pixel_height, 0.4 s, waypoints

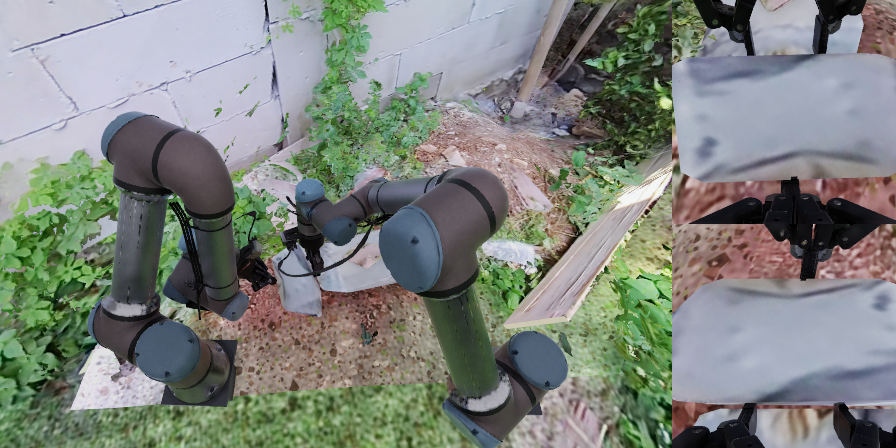R -91 1056 528, -3 98 -22, -34 20 92, 64. L -220 1083 489, 55 83 -2, 22 -16 -96, 0. Camera 1123, -2 84 54, 100 2 0

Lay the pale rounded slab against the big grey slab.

R312267058500500501501 L275281034501500498499
